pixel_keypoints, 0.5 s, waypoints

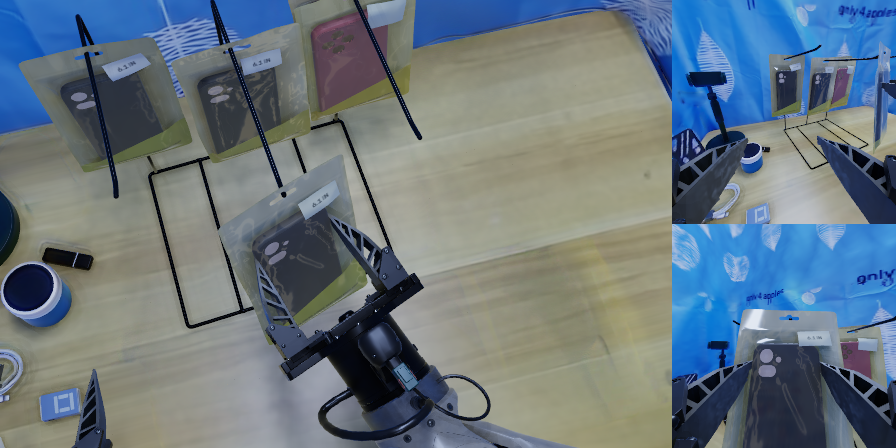R -34 19 673, -55 -83 8, 82 -52 23, 72. L -254 139 675, 5 -81 59, 100 4 -2, 82. Camera 859, 0 -40 -92

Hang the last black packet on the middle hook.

R534690512436544520484497505 L174900500273739500155731500
